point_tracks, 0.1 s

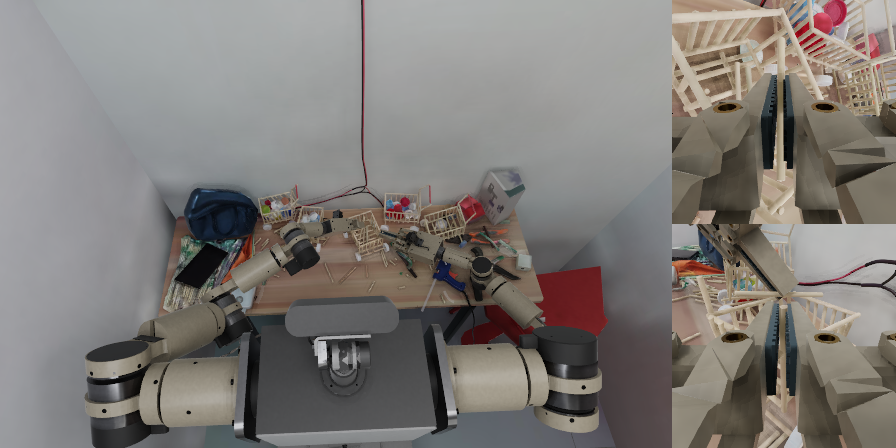R 156 33 1307, -83 -28 47, 48 -78 39, 3. L 77 4 1335, 64 -5 77, 73 -25 -63, 3. Camera 1267, -2 -52 -85
0: (419.4, 245.9, 1.250)
1: (383.0, 237.3, 1.303)
2: (386.2, 231.5, 1.312)
10: (336.0, 227.5, 1.243)
11: (362.2, 224.5, 1.328)
12: (356.8, 226.2, 1.342)

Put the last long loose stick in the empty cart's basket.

0: (419.4, 245.8, 1.250)
1: (383.1, 237.1, 1.303)
2: (386.1, 231.7, 1.311)
10: (339.0, 228.2, 1.251)
11: (363.1, 225.0, 1.341)
12: (358.5, 227.1, 1.352)
